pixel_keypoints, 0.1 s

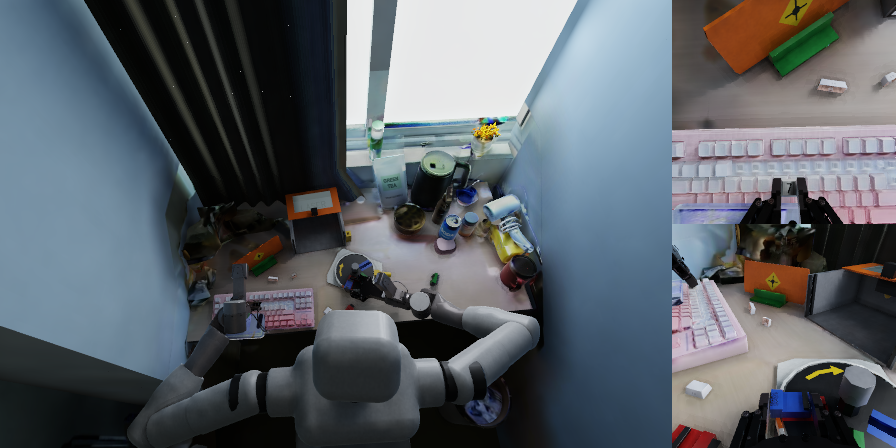R 56 221 1372, -88 -18 43, 39 -80 45, 41. L -291 277 1308, 0 7 100, 100 -7 1, 15. Camera 1335, -2 -50 -87

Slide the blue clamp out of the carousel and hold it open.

R546604500513600502517582498 L409633510420618509414618509
